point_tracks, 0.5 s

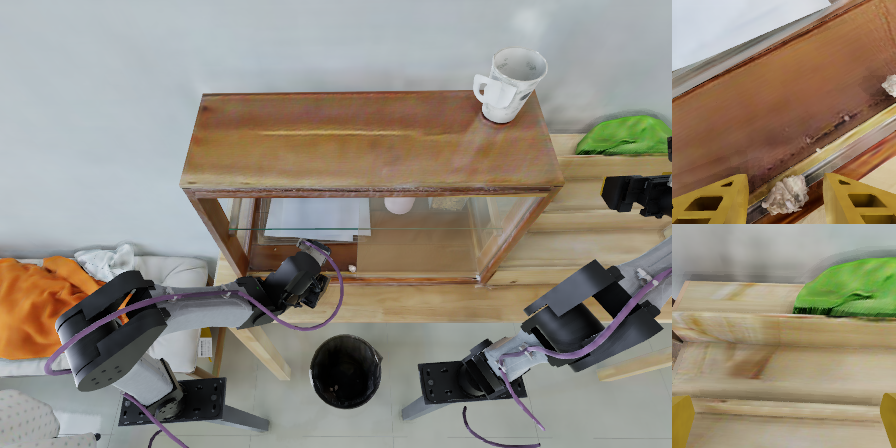R 532 -78 695, -4 -46 89, 100 -7 0, 93. L -49 115 914, 36 -16 92, 86 44 -26, 34. Camera 889, -3 -49 -87
0: (696.9, 208.4, 0.589)
1: (607.2, 181.6, 0.695)
2: (671.2, 177.0, 0.696)
10: (290.5, 290.1, 0.804)
11: (324.9, 279.2, 0.907)
12: (305.0, 268.2, 0.921)

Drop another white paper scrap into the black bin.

0: (696.9, 208.3, 0.589)
1: (607.1, 181.5, 0.695)
2: (671.2, 176.9, 0.695)
10: (290.0, 291.7, 0.807)
11: (322.5, 280.6, 0.911)
12: (306.7, 271.6, 0.923)
